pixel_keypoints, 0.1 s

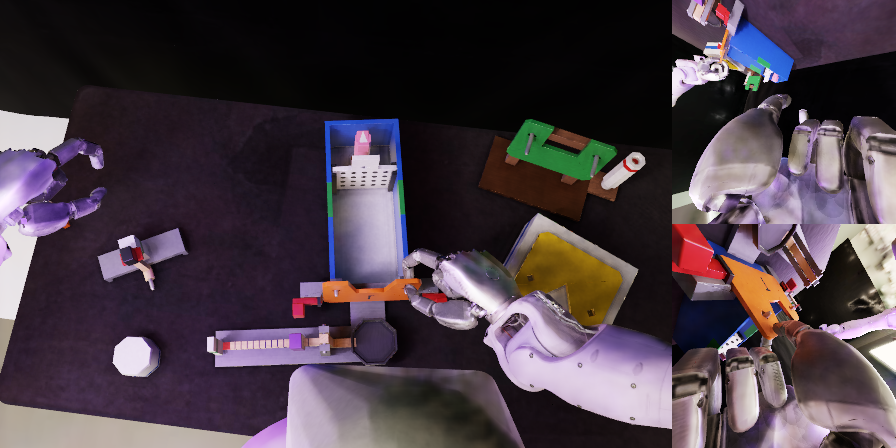R 106 88 906, -74 12 66, -6 97 -25, 6, tips -51 -88 191, -45 -97 190, -28 -77 100, -9 -79 93, 10 -87 83. L -323 -62 812, 54 -6 84, -14 -99 2, 26, tips -49 78 196, -47 112 196, -23 75 103, -3 77 97, 16 85 87. Camera 1045, 0 -29 -96

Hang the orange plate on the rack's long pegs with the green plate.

R642584495572580495571600496t500500500i500500500 L176431500262404500266459500t500500500i500500500r500500500
